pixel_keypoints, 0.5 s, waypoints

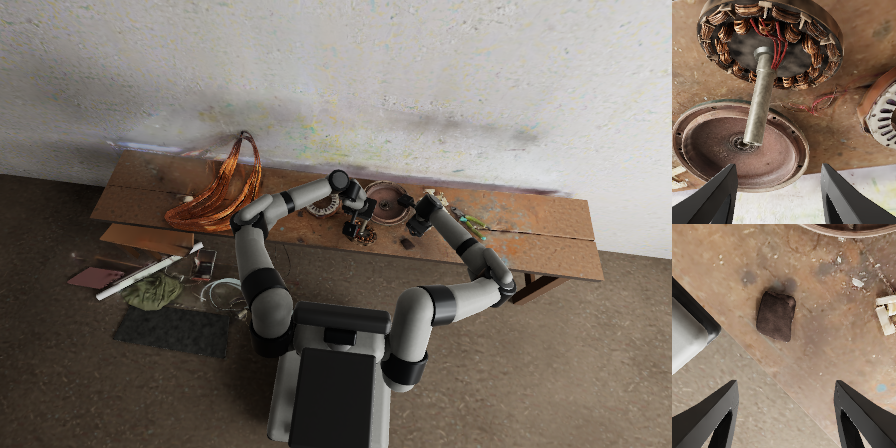R 292 17 1292, -7 40 91, 72 -61 32, 51. L 83 -40 1256, 8 26 96, -93 -32 16, 44. Camera 1281, 2 -46 -89

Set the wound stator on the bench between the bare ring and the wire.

R591485501573517499588496502 L532461508524470510542486504
